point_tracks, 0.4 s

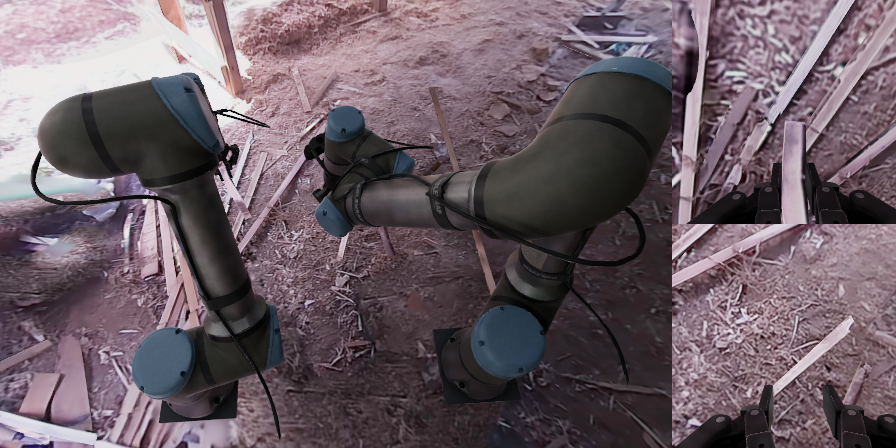R 0 -66 1047, -6 41 91, 79 -53 29, 45. L -336 -149 1199, 9 60 79, 90 -39 19, 23. Camera 1114, -2 -50 -87
0: (339.0, 175.6, 0.938)
1: (326.1, 205.6, 1.037)
2: (345.6, 192.9, 1.057)
10: (211.7, 144.7, 1.103)
11: (232.1, 172.3, 1.203)
12: (218.5, 177.5, 1.194)

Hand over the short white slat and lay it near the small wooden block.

0: (339.1, 175.6, 0.938)
1: (326.2, 205.6, 1.038)
2: (345.7, 192.9, 1.057)
10: (278.7, 145.1, 1.075)
11: (291.0, 175.0, 1.171)
12: (285.0, 178.0, 1.166)
